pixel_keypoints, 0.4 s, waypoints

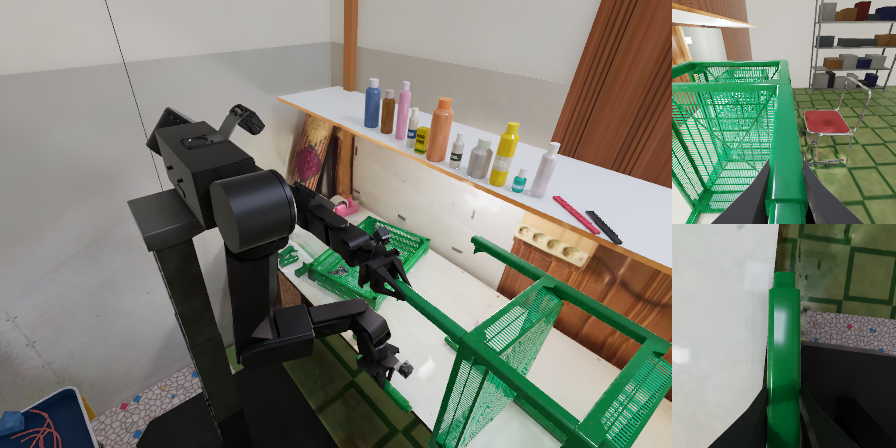R 127 421 933, 22 92 32, -72 37 -58, 20. L 141 140 715, 57 53 -63, -82 34 -46, 20. Camera 900, 0 -83 -56

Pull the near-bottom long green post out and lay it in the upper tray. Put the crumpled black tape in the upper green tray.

R539652502554686523551700529 L531555518563611527571604515
